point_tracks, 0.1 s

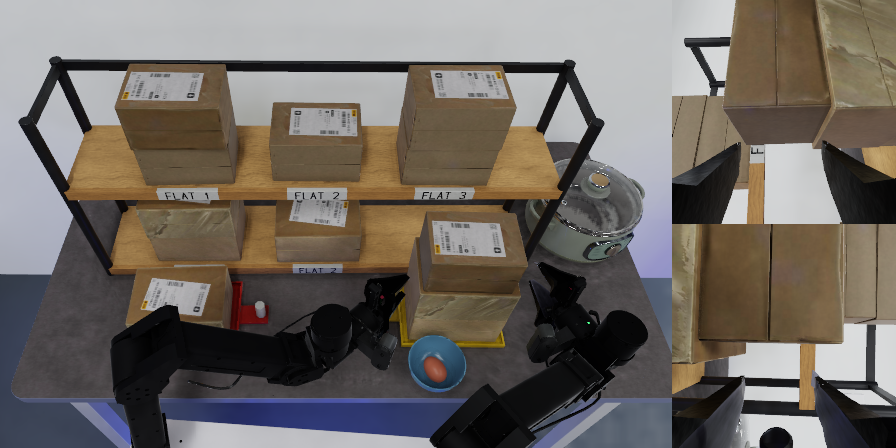R 373 96 981, -35 -70 62, 2 -67 -74, 50. L 117 116 970, 73 -52 44, -4 61 79, 58. Camera 1084, 2 -61 -79
0: (581.0, 330.0, 0.907)
1: (533.8, 287.3, 1.007)
2: (545.3, 264.4, 0.955)
10: (353.2, 328.1, 0.918)
11: (397.9, 298.6, 1.001)
12: (403.7, 276.5, 0.940)

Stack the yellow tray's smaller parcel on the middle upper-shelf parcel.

0: (581.7, 325.5, 0.909)
1: (533.3, 283.9, 1.009)
2: (544.6, 260.9, 0.957)
10: (357.0, 329.2, 0.914)
11: (401.8, 299.2, 0.997)
12: (407.3, 276.8, 0.934)
